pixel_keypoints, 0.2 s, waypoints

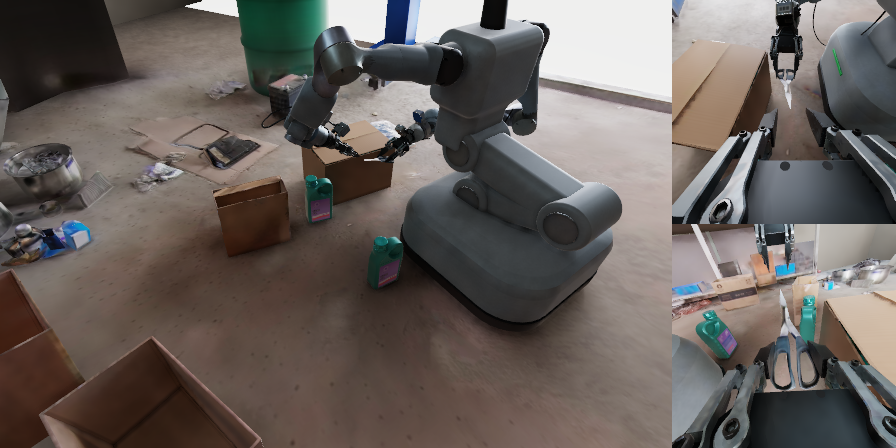R 196 -276 1546, -77 61 -20, -56 -50 66, 49. L 69 -270 1414, 63 17 76, 61 49 -62, 39. Camera 1105, 0 -73 -68

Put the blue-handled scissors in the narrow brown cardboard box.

R566377499548403507543399489 L498380500522398503514392498
